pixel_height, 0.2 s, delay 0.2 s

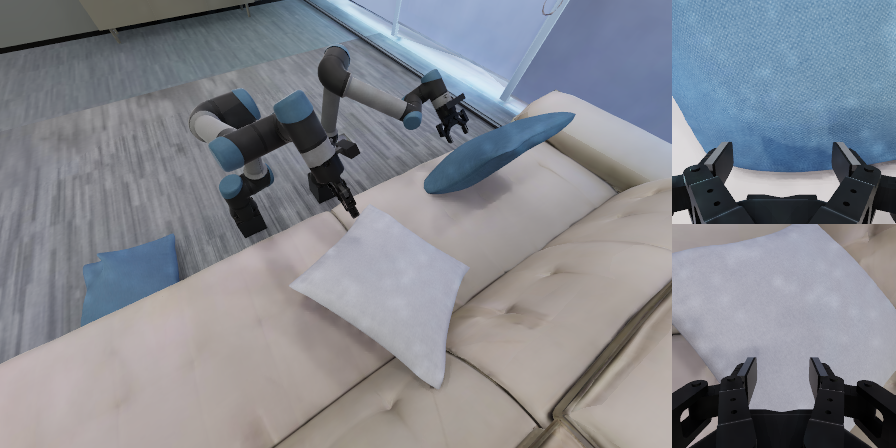R 39 524 382, 46 82 -34, 30 -50 -81, 42. L 560 707 922, 53 61 -59, -84 25 -49, 76. Camera 1243, 0 85 53, 100 0 0

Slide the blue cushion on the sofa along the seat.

R284211715519525506519 L438153461481470522509
